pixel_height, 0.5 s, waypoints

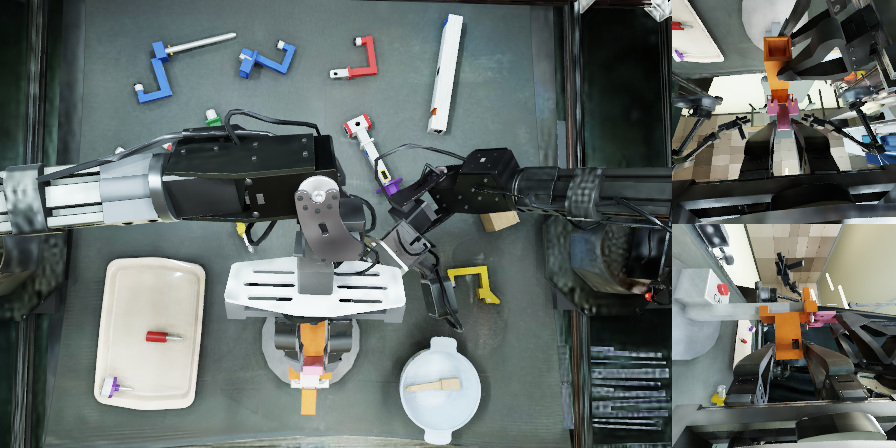R 4 525 -71, -71 -1 -70, 1 -100 0, 36. L -1 442 -109, 0 71 -71, 100 -2 -2, 19. Camera 699, 5 100 7, 100 -5 0

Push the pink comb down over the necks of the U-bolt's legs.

R319323172500496499464 L314367269501500498481
